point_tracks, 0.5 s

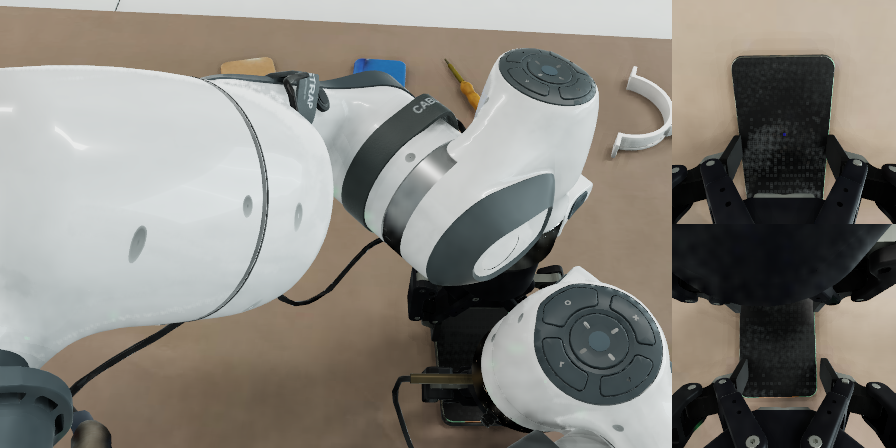R 148 161 767, 0 27 96, 100 1 -1, 75. L 141 111 814, -1 62 78, 100 1 0, 78. Camera 717, 1 -62 -79
0: (515.7, 381.4, 0.652)
1: (440.0, 390.7, 0.767)
2: (538.0, 391.6, 0.767)
10: (492.9, 264.6, 0.720)
11: (521.4, 333.2, 0.814)
12: (425.9, 332.2, 0.814)

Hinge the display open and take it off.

0: (515.4, 382.5, 0.647)
1: (432.5, 392.5, 0.763)
2: (544.7, 393.5, 0.762)
10: (493.3, 264.0, 0.720)
11: (520.2, 332.2, 0.815)
12: (428.9, 331.7, 0.814)
